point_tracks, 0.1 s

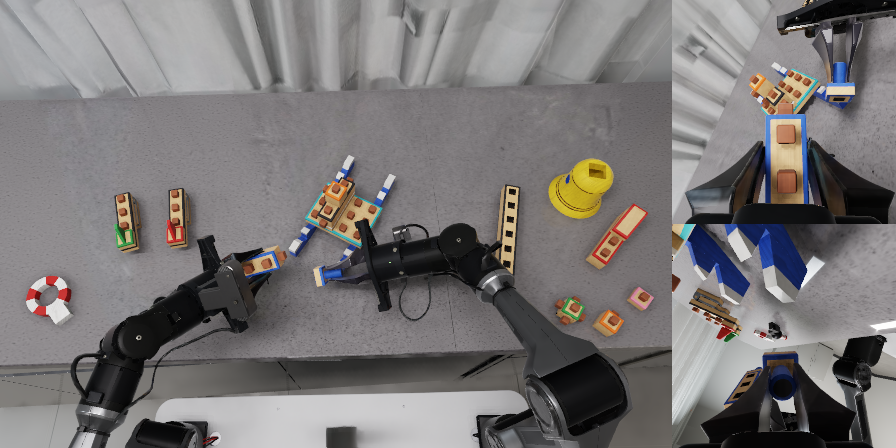R -3 87 821, -87 24 44, 27 96 1, 16. L -125 65 771, 61 -36 70, 30 93 21, 32. Camera 888, -2 -42 -91
0: (397.3, 259.4, 0.768)
1: (331.2, 263.7, 0.821)
2: (336.8, 283.4, 0.821)
10: (200.4, 297.8, 0.686)
11: (265.2, 277.7, 0.776)
12: (254.7, 249.1, 0.765)

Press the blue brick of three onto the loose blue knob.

0: (397.4, 259.4, 0.768)
1: (332.5, 268.0, 0.821)
2: (335.6, 279.0, 0.821)
10: (214.2, 298.3, 0.724)
11: (273.2, 278.3, 0.812)
12: (269.9, 267.3, 0.810)
